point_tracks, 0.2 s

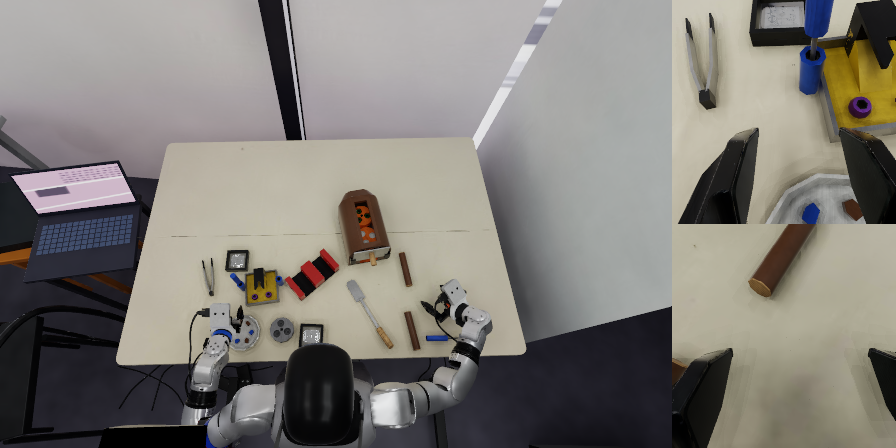R 294 214 1043, -50 -26 82, 80 -49 34, 80. L -301 243 998, -4 -47 88, 100 0 5, 47. Camera 1069, 0 -43 -90
0: (465.9, 314.0, 0.944)
1: (421.6, 304.7, 1.027)
2: (445.0, 286.0, 1.060)
10: (221.1, 340.4, 0.892)
11: (243.1, 308.3, 0.999)
12: (219.7, 308.7, 0.996)

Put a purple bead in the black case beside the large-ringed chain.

10: (240.9, 333.0, 0.895)
11: (256.3, 302.7, 1.005)
12: (237.9, 304.8, 1.002)
